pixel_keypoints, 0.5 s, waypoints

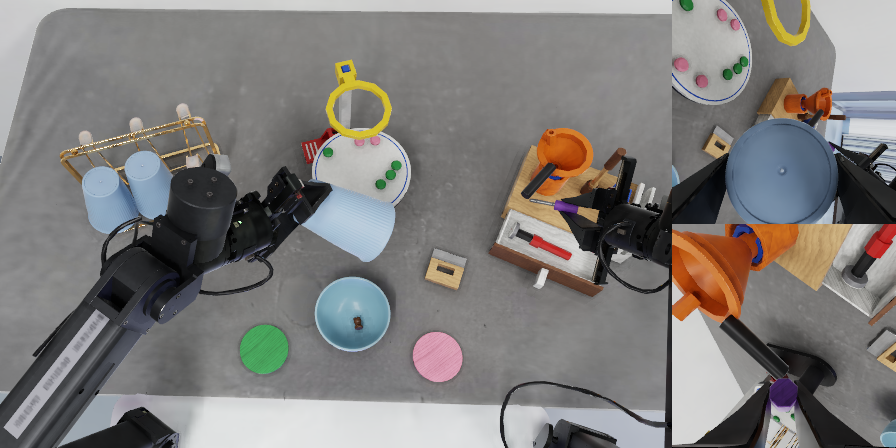R 330 -23 836, -41 -28 87, -13 96 25, 13. L -31 -25 724, 67 -31 68, 52 -46 -72, 61. Camera 976, -2 -37 -93

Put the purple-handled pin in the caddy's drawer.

R819536527754508540751528531 L417543487509481484497505448
